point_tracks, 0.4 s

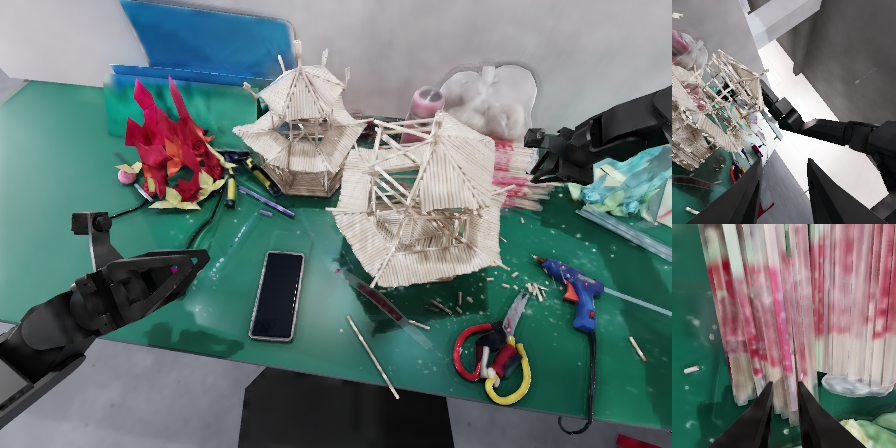R 423 -102 627, -19 28 94, 26 -91 32, 18. L -167 43 344, 90 -42 -10, -6 9 -99, 34. Base. Camera 550, 0 -50 -87
0: (594.7, 145.5, 0.515)
1: (536.9, 183.6, 0.621)
2: (537.6, 167.9, 0.634)
10: (104.9, 302.4, 0.356)
11: (177.3, 266.9, 0.318)
12: (203.0, 256.7, 0.371)
base: (0.000, 0.000, 0.000)

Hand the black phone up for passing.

0: (666.4, 136.3, 0.443)
1: (581.4, 180.8, 0.545)
2: (586.2, 166.6, 0.560)
10: (105.0, 302.3, 0.356)
11: (177.0, 266.9, 0.317)
12: (203.2, 256.5, 0.372)
